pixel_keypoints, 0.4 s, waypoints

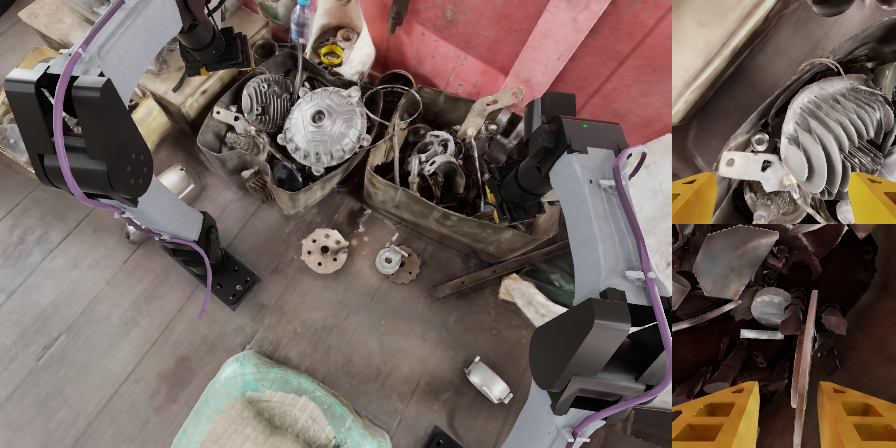R 296 -31 678, 3 28 96, 19 94 -28, 24. L -215 -307 723, 3 -3 100, 99 -14 -3, 64. Camera 772, 0 -39 -92

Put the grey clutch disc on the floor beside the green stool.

R691441516656463514664501510 L366222500412260500368270500
